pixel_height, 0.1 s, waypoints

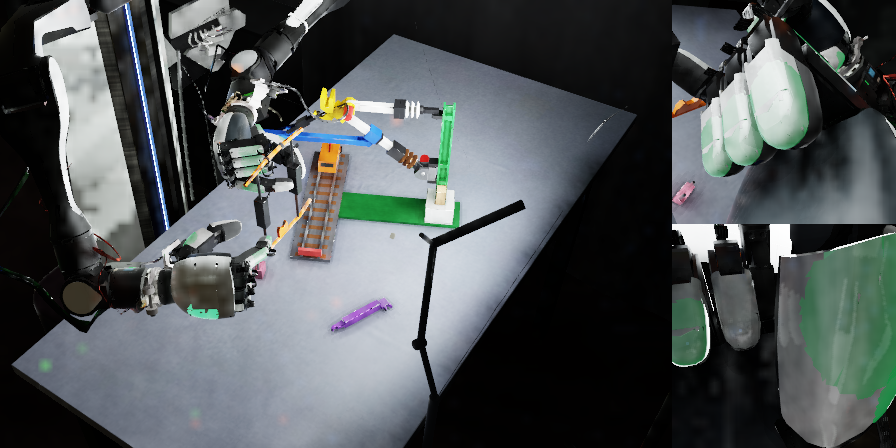R -129 827 819, 50 -31 81, -85 2 53, 37, tips 33 103 74, 35 41 79, 22 75 8, 38 73 -4, 53 71 -16. L -68 814 933, 74 50 -45, -53 3 -84, 12, tips 28 -92 77, 26 -53 78, 19 -74 16, 36 -73 4, 52 -73 -7. Camera 1044, 0 70 71, 100 0 0

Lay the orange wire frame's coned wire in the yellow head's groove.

R253228220500500500505t500499500i500501500 L294179230500499500489t500500500
